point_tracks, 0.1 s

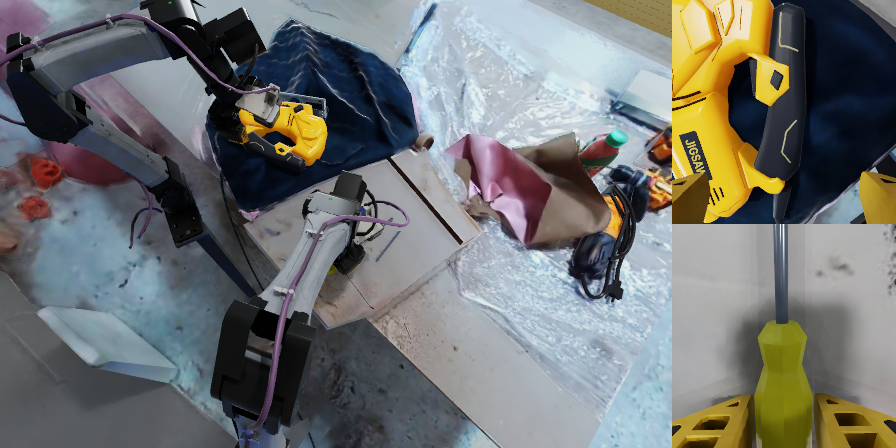R 16 73 739, 10 37 92, 66 67 -34, 26. L -183 -222 733, 24 37 90, -40 88 -26, 72. Camera 776, 0 -45 -89
0: (337.9, 239.2, 0.629)
1: (336.2, 249.9, 0.747)
2: (350.2, 264.7, 0.731)
10: (222.9, 81.4, 0.625)
11: (242.6, 139.7, 0.722)
12: (262.1, 106.1, 0.745)

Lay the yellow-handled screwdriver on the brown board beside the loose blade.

0: (339.0, 239.0, 0.628)
1: (339.4, 250.6, 0.745)
2: (350.2, 262.2, 0.733)
10: (222.8, 81.5, 0.625)
11: (242.5, 139.9, 0.721)
12: (262.1, 105.9, 0.745)
